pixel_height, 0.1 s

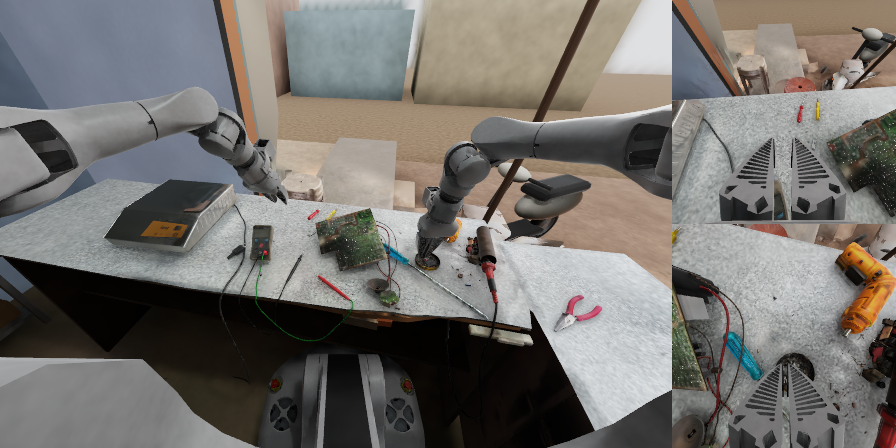R 281 538 580, -2 98 19, 100 0 8, 7. L -186 424 717, 15 82 56, 96 0 -26, 31. Base. Camera 573, 0 59 81, 100 -1 0

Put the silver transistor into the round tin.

R423253034500500500495 L280200149500500500501 B500500500
